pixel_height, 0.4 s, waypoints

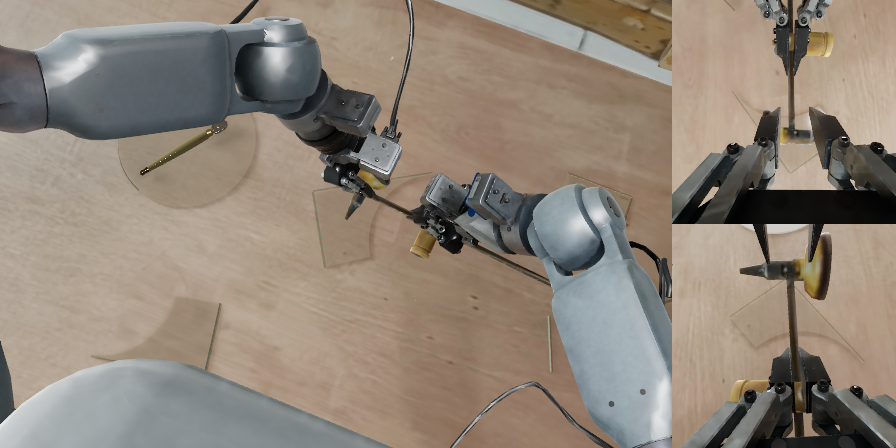R 110 1081 286, -53 81 26, 44 0 90, 7. L 58 1026 310, 41 89 -20, -43 0 -90, 25. Camera 1199, 0 97 25, 100 0 0

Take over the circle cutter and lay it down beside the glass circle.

R413216117500500500493 L393205121500500500500
